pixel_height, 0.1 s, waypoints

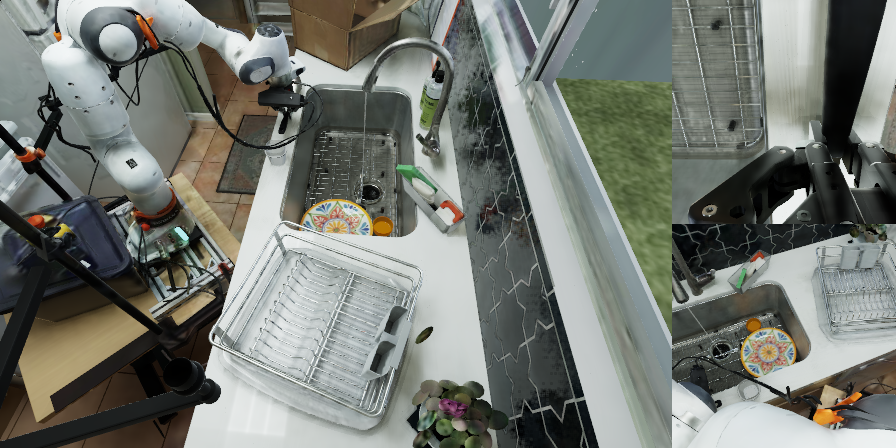R -190 834 1069, 1 98 17, -100 -1 10, 17. Camera 849, -1 82 57, 100 1 0

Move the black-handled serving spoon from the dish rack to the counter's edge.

R287115015503500499483
